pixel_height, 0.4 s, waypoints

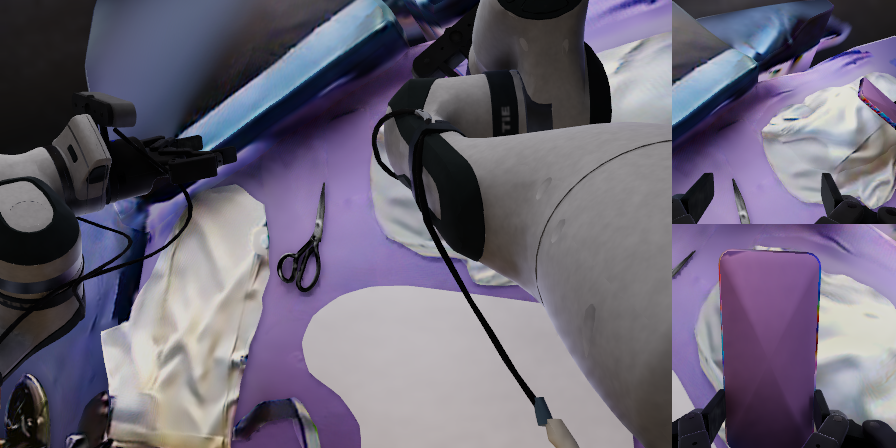R -142 705 376, -33 93 16, 77 17 62, 72. L -484 554 376, 43 77 47, 85 -17 -50, 89. Camera 893, -44 83 34, 88 47 0

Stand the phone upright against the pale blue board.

R442156201515464545459 L241152335510536483500
